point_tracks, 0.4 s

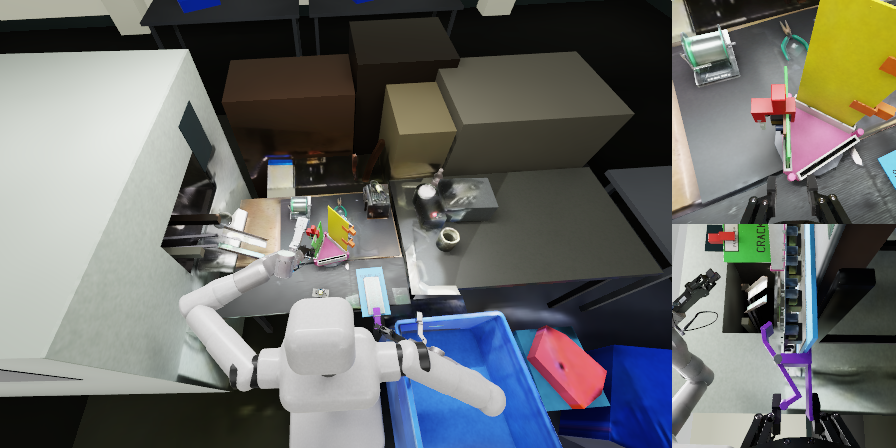R 180 444 1277, -86 -42 28, 3 51 86, 27. L -117 103 1252, 22 -14 97, 96 20 -19, 30. Camera 1330, -2 -53 -85
0: (403.8, 342.2, 1.244)
1: (378.4, 326.3, 1.257)
2: (377.4, 328.5, 1.297)
10: (298.3, 255.3, 1.137)
11: (313.7, 249.7, 1.248)
12: (302.6, 247.1, 1.257)

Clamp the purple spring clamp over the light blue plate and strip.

0: (403.9, 342.1, 1.239)
1: (378.6, 325.6, 1.247)
2: (377.3, 328.8, 1.300)
10: (298.4, 255.3, 1.137)
11: (313.7, 249.7, 1.248)
12: (302.6, 247.1, 1.257)
